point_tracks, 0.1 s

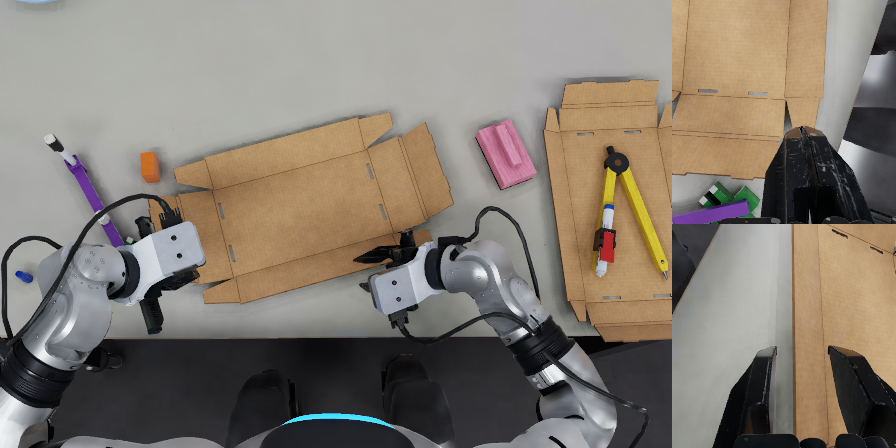R 37 63 904, -75 8 65, -26 -95 -17, 30. L -172 60 823, 47 7 88, 35 90 -26, 0. Camera 938, 0 -28 -96
0: (442.8, 268.5, 0.826)
1: (369.0, 290.4, 0.908)
2: (359.4, 254.1, 0.899)
10: (115.8, 274.2, 0.717)
11: (194.0, 282.6, 0.820)
12: (189.0, 267.2, 0.826)

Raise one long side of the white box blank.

0: (442.9, 271.7, 0.832)
1: (367.7, 286.1, 0.914)
2: (360.2, 257.1, 0.904)
10: (113.2, 273.9, 0.717)
11: (191.7, 281.7, 0.820)
12: (186.5, 266.3, 0.825)
